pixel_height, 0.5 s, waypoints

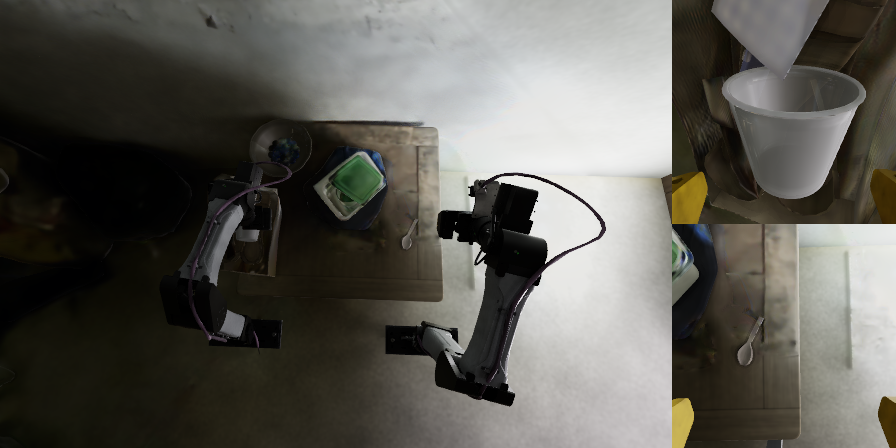R 287 747 209, 2 89 46, 100 0 -5, 94. L -275 921 256, -22 98 1, 98 22 3, 86. Camera 1050, -2 96 26, 100 2 0

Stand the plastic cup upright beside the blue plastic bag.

L247229078480499498500
